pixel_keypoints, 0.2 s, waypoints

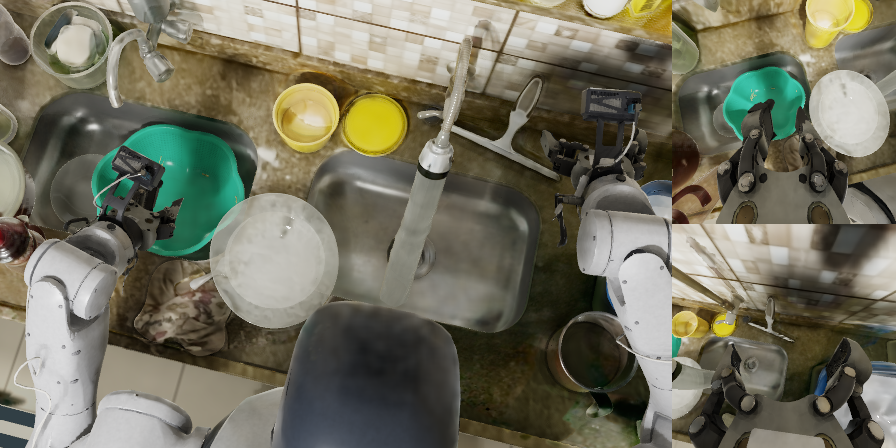R 354 -123 1171, 5 -61 79, 100 7 -1, 121. L -263 -38 1303, 34 -45 82, 89 44 -13, 27. Camera 1407, 0 -25 -97

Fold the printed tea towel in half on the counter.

L286532499339499505314480505
